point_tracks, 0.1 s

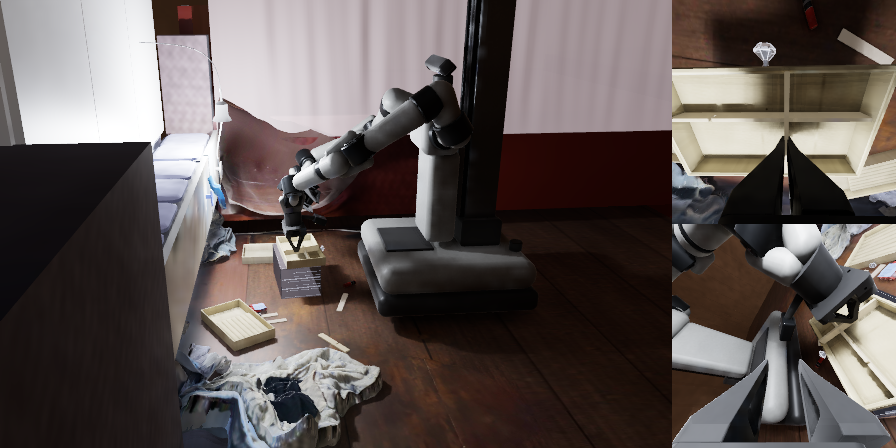R -79 -62 2096, 39 52 -76, -55 80 26, 36. L -133 82 2032, 7 93 37, 23 34 -91, 3. Camera 913, 0 -94 -34
0: (301.3, 189.6, 2.188)
1: (317.7, 199.4, 2.089)
2: (308.9, 212.6, 2.103)
10: (292.9, 215.1, 1.988)
11: (296.8, 249.9, 2.022)
12: (295.7, 247.3, 2.042)

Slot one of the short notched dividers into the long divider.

0: (301.3, 189.6, 2.188)
1: (317.8, 199.2, 2.089)
2: (308.8, 212.7, 2.103)
10: (293.3, 215.0, 1.986)
11: (296.8, 249.8, 2.020)
12: (295.7, 247.4, 2.039)
